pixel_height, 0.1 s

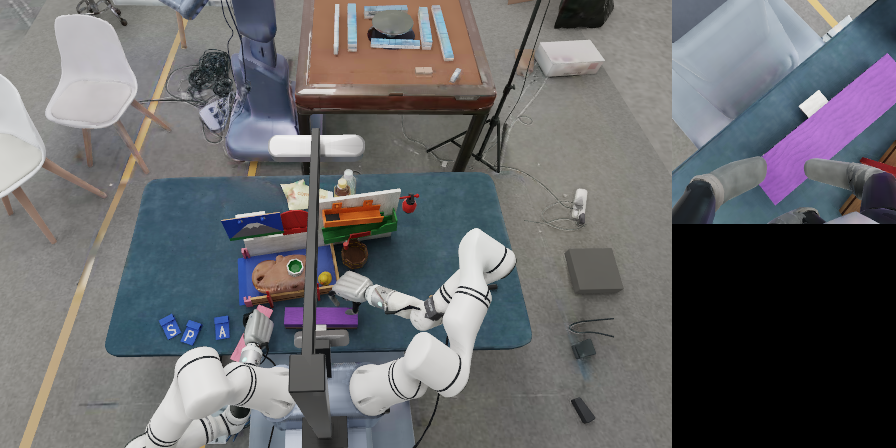R 18 1132 399, -25 91 -32, -77 1 63, 25, tips 2 97 122, -13 120 150, -15 79 83, -30 81 74, -49 81 77. L -267 1229 356, -32 94 14, 37 -1 93, 35, tips 5 90 125, 27 122 146, 27 71 84, 38 80 72, 51 86 60. Camera 1290, 0 85 52, 100 0 0

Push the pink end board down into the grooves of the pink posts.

R343308158500500500508i500500500r500500500l500500500 L248331082498495485465i500500500m500500500r500500500
